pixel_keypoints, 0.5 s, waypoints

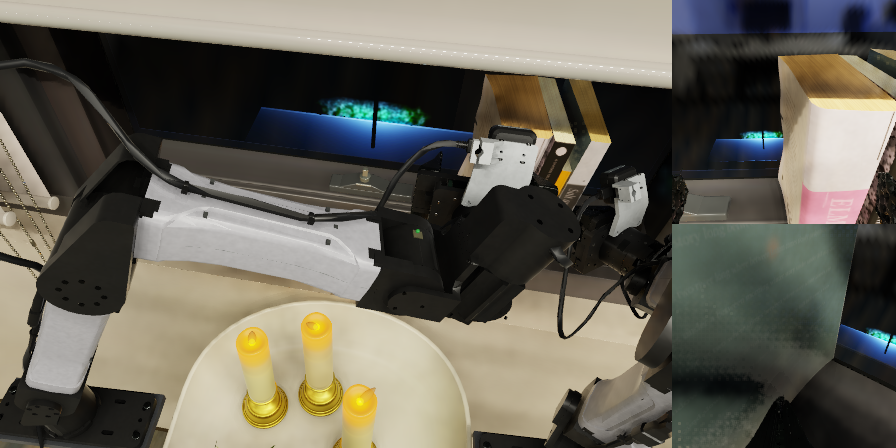R 324 -17 740, -46 -48 75, 88 -31 35, 0. L 165 -62 584, 21 -67 71, 98 17 -13, 93. Camera 683, 0 -66 -75

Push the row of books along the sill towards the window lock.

R778553504700493503710486503 L643528500698431498592407501
